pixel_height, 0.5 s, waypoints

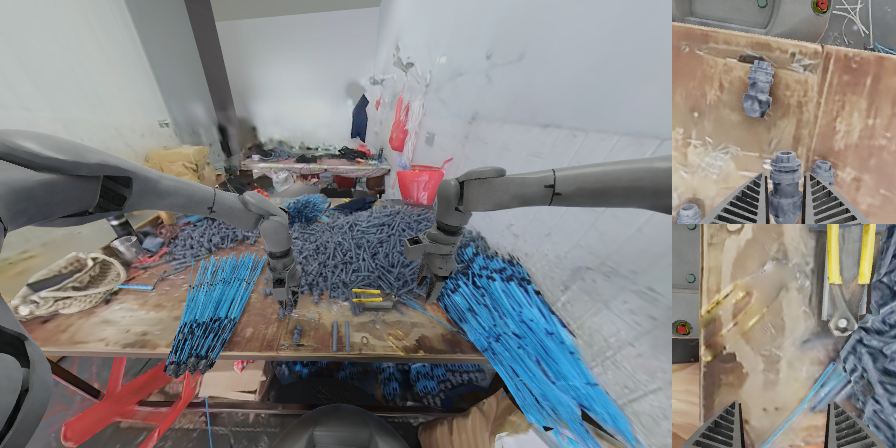R 288 501 411, 1 100 0, -2 0 100, 61. L -157 593 421, -1 100 0, -99 -1 -14, 26. Base. Camera 662, 0 52 85, 100 -1 0

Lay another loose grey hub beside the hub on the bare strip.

R424291161500500500502 L280326051500517499496 B500500500
